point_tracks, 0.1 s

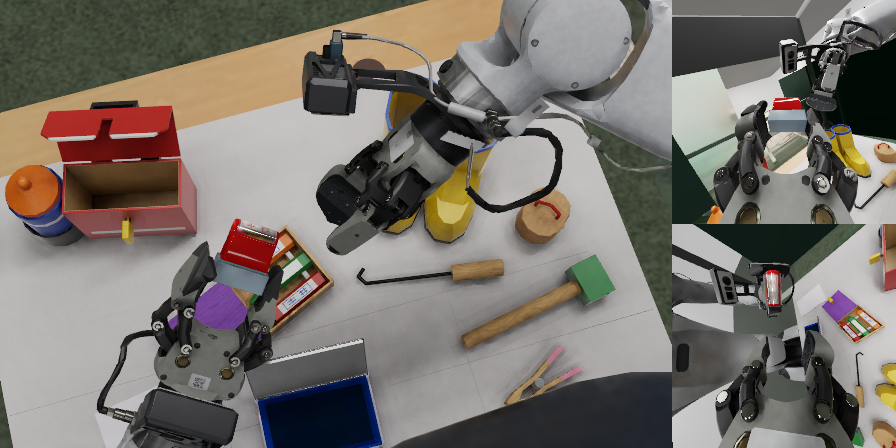R 1 4 726, -70 64 32, -6 -50 86, 46. L -79 37 714, 37 -90 -24, 92 31 26, 48. Camera 1048, 0 -27 -96
0: (441.1, 133.7, 0.687)
1: (339.1, 248.7, 0.697)
2: (334.4, 209.5, 0.754)
10: (194.3, 389.2, 0.744)
11: (279.9, 279.6, 0.723)
12: (203.0, 255.3, 0.706)

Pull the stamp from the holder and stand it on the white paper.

0: (422.3, 116.5, 0.667)
1: (304.9, 224.2, 0.661)
2: (302.7, 193.2, 0.721)
10: (194.9, 380.6, 0.731)
11: (260.1, 265.1, 0.700)
12: (232.0, 255.0, 0.695)
